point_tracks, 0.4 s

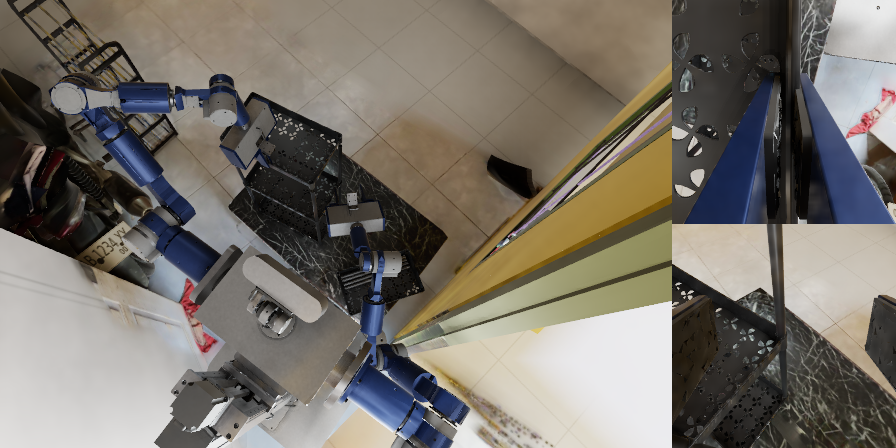R 36 -97 1315, -11 -62 77, 99 -12 5, 66. L -190 -169 1193, 16 39 91, -47 84 -28, 4. Camera 1664, 0 -31 -95
0: (354.0, 216.1, 1.222)
1: (333.9, 193.3, 1.313)
2: (362.5, 189.9, 1.317)
10: (250.9, 136.2, 1.084)
11: (263.3, 165.1, 1.189)
12: (267.9, 158.1, 1.196)

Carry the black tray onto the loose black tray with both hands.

0: (363.3, 179.3, 1.111)
1: (348.0, 153.7, 1.204)
2: (379.4, 157.4, 1.205)
10: (250.9, 136.2, 1.084)
11: (263.6, 164.5, 1.190)
12: (267.5, 158.7, 1.195)
